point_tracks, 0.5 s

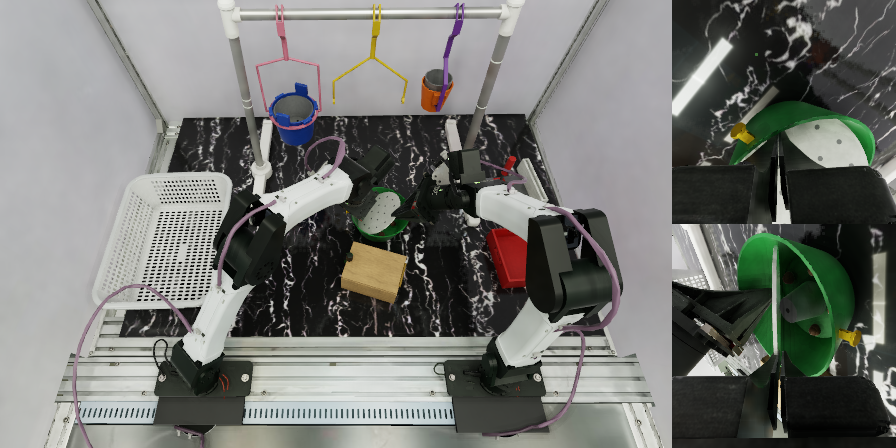R 147 -29 895, -65 1 76, 64 54 55, 3. L 66 -34 958, -2 9 100, 60 -79 8, 0. Camera 850, -2 -51 -86
0: (439.8, 210.3, 0.803)
1: (394.2, 209.4, 0.888)
2: (399.5, 214.6, 0.901)
10: (365.8, 204.5, 0.838)
11: (363.7, 208.0, 0.959)
12: (359.1, 214.1, 0.957)

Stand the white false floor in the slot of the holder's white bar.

0: (457.1, 202.8, 0.751)
1: (407.3, 203.3, 0.837)
2: (412.0, 208.3, 0.847)
10: (365.4, 197.5, 0.815)
11: (362.9, 202.5, 0.935)
12: (358.1, 208.7, 0.933)
